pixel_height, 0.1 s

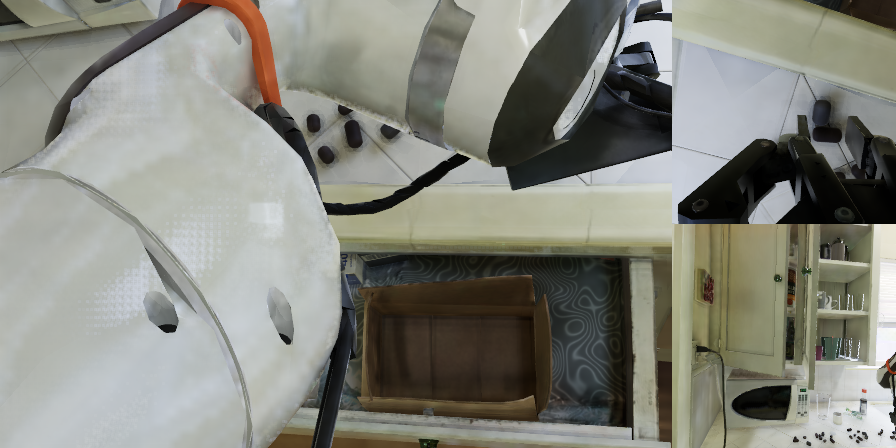R 20 644 284, 0 100 0, -98 0 -17, 34. Camera 711, -25 92 31, 97 26 0

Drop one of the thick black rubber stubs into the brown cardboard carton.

R561131065500500500499
